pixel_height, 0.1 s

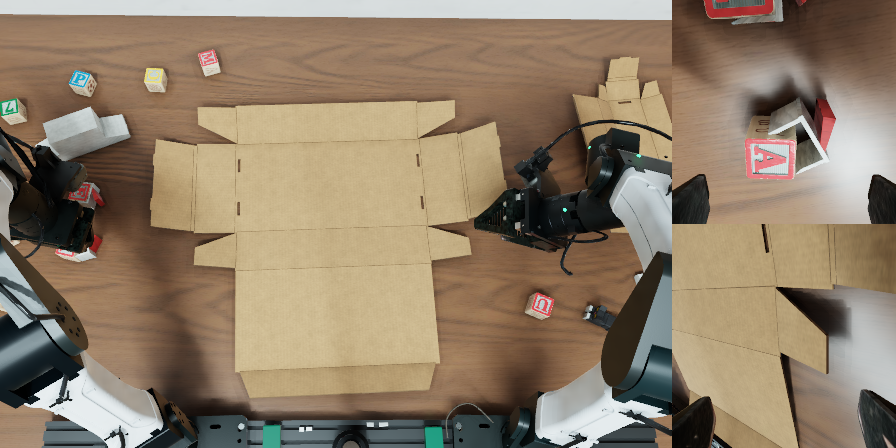R 262 803 265, -63 77 8, 77 63 -5, 69. L -397 831 257, 0 100 0, 98 0 -18, 76. Camera 903, 2 95 32, 100 -2 0

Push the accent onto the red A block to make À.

R495228100500500500501 L067239068499489501501
